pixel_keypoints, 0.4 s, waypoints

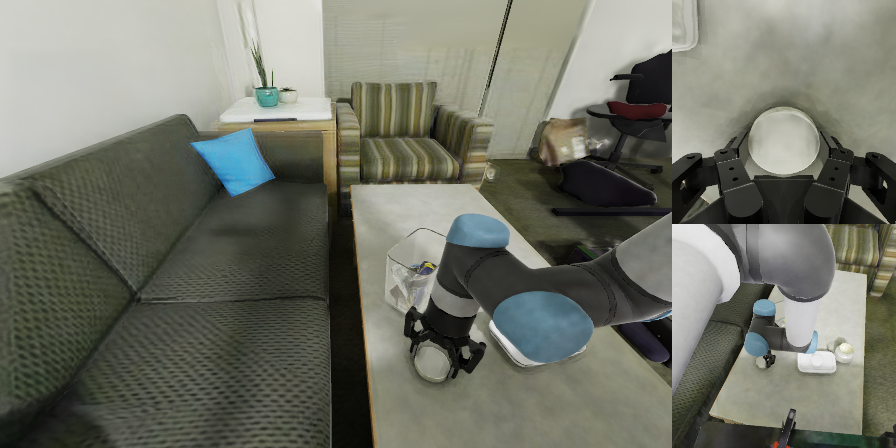R 187 263 521, -6 88 47, 79 33 -52, 60. Camera 529, -1 -84 -55

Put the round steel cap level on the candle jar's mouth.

R642606439611671426633690463
